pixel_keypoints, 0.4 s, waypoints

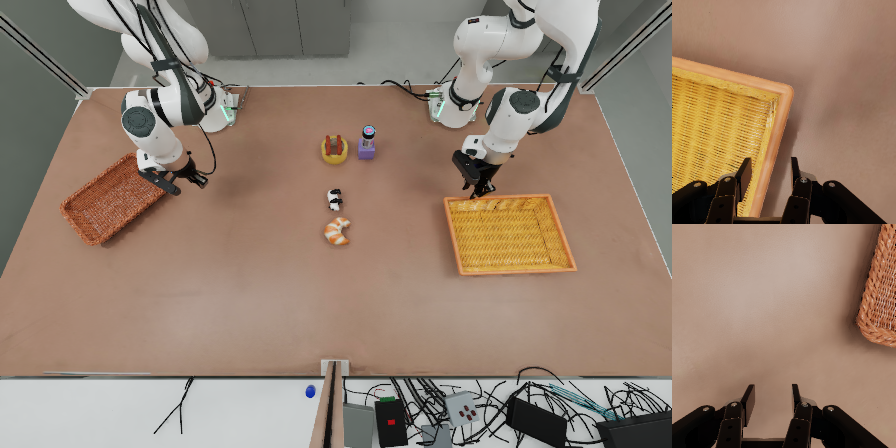R -498 -150 933, -14 25 96, -86 -51 1, 41. L 478 -114 929, 5 53 85, -28 -81 52, 43. Camera 938, -1 -33 -94

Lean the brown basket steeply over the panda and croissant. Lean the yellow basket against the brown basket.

R302448474330473480313455477 L686402492664435486670451487
